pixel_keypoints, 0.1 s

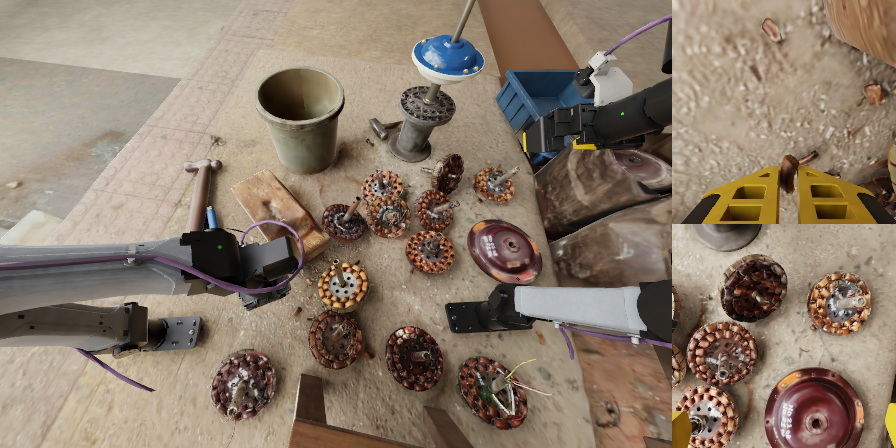R 415 -153 430, -4 0 100, 100 -5 4, 93. L -137 159 530, 12 46 88, 93 -36 6, 5. Camera 617, 3 -45 -89

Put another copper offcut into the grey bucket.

R805333499 L386552385426560424418563429
